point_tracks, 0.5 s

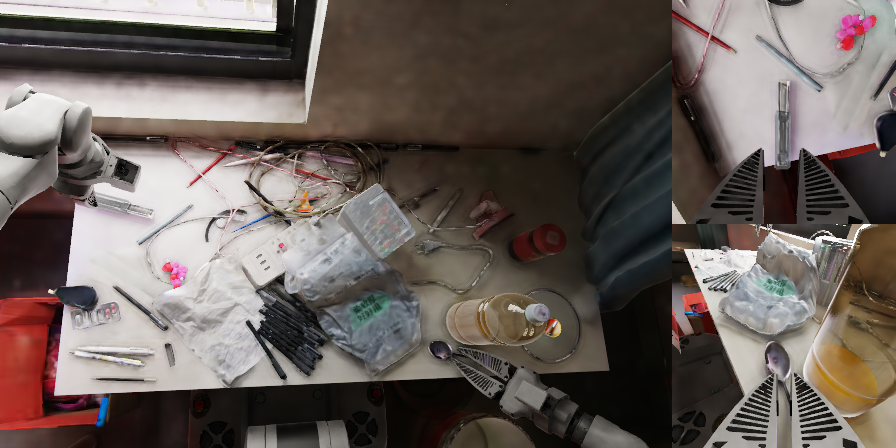R 273 292 1011, -72 -34 61, 53 -83 15, 17. L -471 -66 907, -31 20 93, -21 94 -28, 45. Camera 1020, 15 -24 -96
0: (512.3, 387.4, 0.938)
1: (456.4, 364.2, 1.008)
2: (464.5, 349.6, 1.014)
10: (85.4, 172.0, 0.796)
11: (91.1, 206.1, 0.898)
12: (102.8, 175.6, 0.916)

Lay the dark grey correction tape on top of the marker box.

0: (521.6, 395.6, 0.903)
1: (462.8, 371.3, 0.973)
2: (471.5, 355.5, 0.979)
10: (85.0, 200.1, 0.790)
11: (87.6, 227.8, 0.893)
12: (99.5, 196.1, 0.908)
